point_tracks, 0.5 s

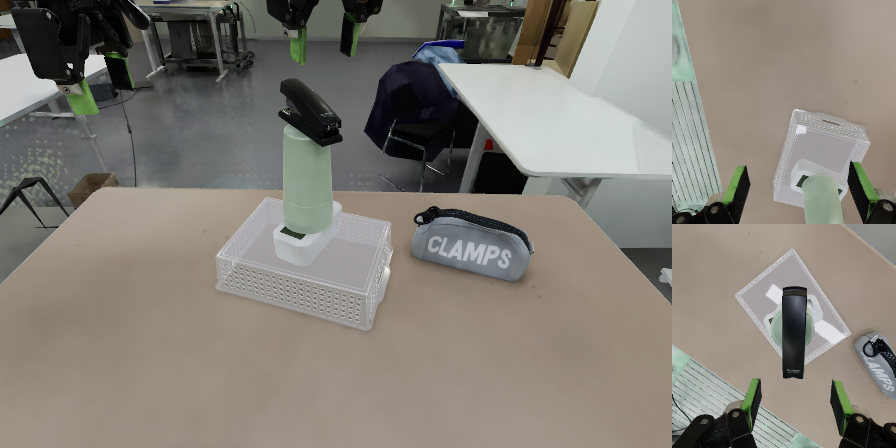R -14 -200 407, -12 69 72, 81 -35 47, 62. L -276 -147 423, -2 79 61, -1 -61 79, 83. Camera 484, 2 -78 -62
0: (336.1, -81.9, 0.321)
1: (293.2, 57.3, 0.388)
2: (351.6, 49.2, 0.426)
10: (63.7, -16.5, 0.349)
11: (128.9, 90.1, 0.464)
12: (86.3, 119.1, 0.382)

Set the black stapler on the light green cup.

done
